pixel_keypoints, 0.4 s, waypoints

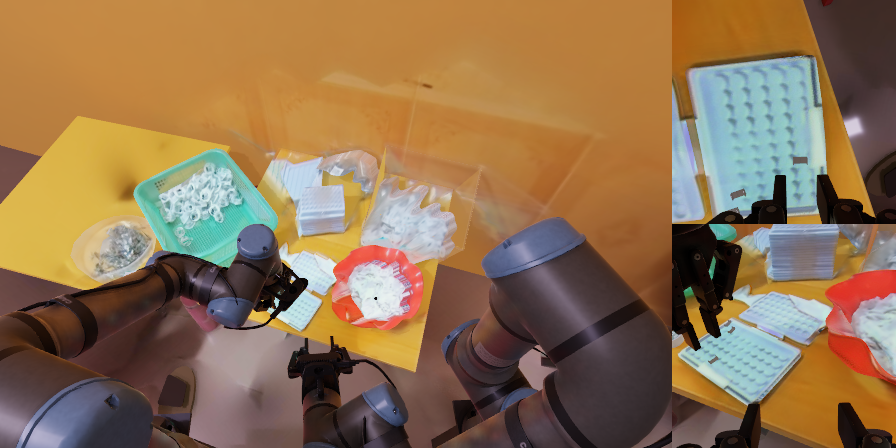R -39 279 972, -6 -41 91, 100 -7 4, 55. L -155 197 1059, 0 55 84, -60 67 -44, 23. Camera 1046, 0 -55 -84

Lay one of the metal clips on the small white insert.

R485734500469678500498675500 L437594525436634521449612524
